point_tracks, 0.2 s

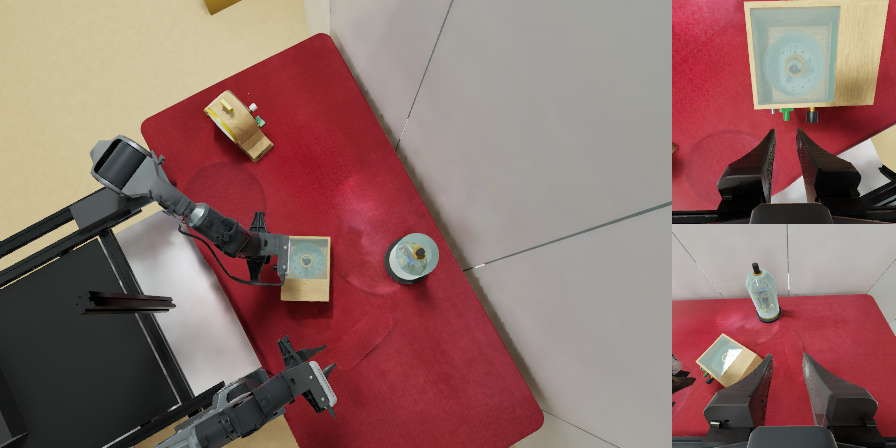R -22 284 1108, 64 -28 72, 50 86 -11, 36. L -169 66 1303, 21 17 96, -3 99 -17, 26. Camera 1397, 0 -16 -99
0: (285.2, 386.6, 1.022)
1: (318.9, 346.5, 1.111)
2: (332.0, 369.8, 1.105)
10: (250.1, 243.9, 1.188)
11: (267.4, 259.5, 1.299)
12: (268.4, 241.3, 1.307)

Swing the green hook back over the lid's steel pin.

0: (285.2, 386.6, 1.022)
1: (318.7, 346.3, 1.112)
2: (332.1, 370.0, 1.105)
10: (250.4, 244.9, 1.187)
11: (267.9, 260.8, 1.299)
12: (268.8, 243.0, 1.307)
